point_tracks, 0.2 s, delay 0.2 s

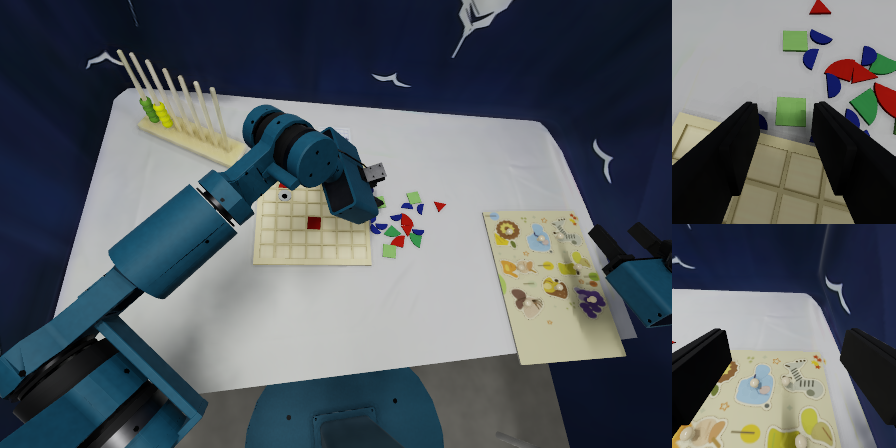R 481 16 550, -14 -73 67, 99 -5 16, 72. L 71 -57 626, 51 17 84, 27 90 -34, 34. Camera 583, 12 -37 -92
0: (678.8, 294.8, 0.470)
1: (595.5, 234.5, 0.543)
2: (641.4, 231.8, 0.558)
10: (342.2, 176.0, 0.525)
11: (377.0, 206.7, 0.617)
12: (368.3, 182.4, 0.636)

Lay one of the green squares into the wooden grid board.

0: (678.9, 294.8, 0.470)
1: (595.5, 234.5, 0.543)
2: (641.4, 231.8, 0.558)
10: (358.5, 174.5, 0.533)
11: (385.8, 208.9, 0.627)
12: (379.0, 184.1, 0.646)
